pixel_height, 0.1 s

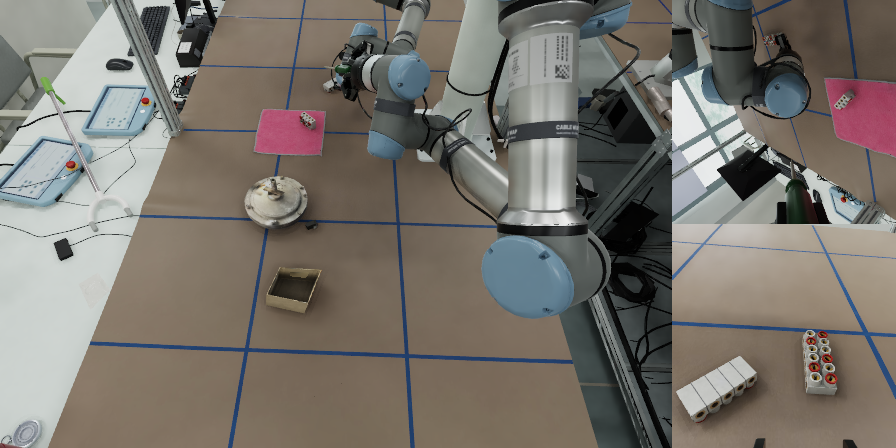R 67 940 1304, 11 67 73, 99 -9 -7, 60. L 21 593 894, -37 48 80, -33 74 -59, 23. Camera 1002, 0 81 58, 100 0 0

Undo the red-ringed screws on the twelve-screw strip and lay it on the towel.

R364082075518500509501 L346070409500500500477
